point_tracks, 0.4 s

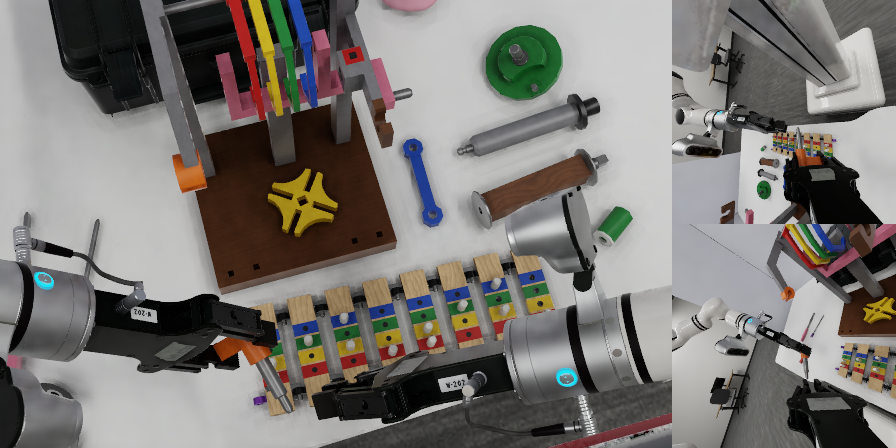R 1 126 656, -89 25 38, 36 -13 92, 16. L -74 91 682, 72 21 66, -67 44 60, 43. Camera 822, 0 -34 -94
0: (496.0, 366.5, 0.610)
1: (328.1, 406.9, 0.639)
2: (345.9, 391.3, 0.673)
10: (94.7, 321.6, 0.604)
11: (213.4, 359.1, 0.701)
12: (263.9, 328.9, 0.664)

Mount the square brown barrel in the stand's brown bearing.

0: (505.1, 365.4, 0.608)
1: (336.2, 405.9, 0.637)
2: (353.7, 390.4, 0.670)
10: (94.5, 321.5, 0.604)
11: (218.9, 355.6, 0.697)
12: (257.8, 332.4, 0.668)
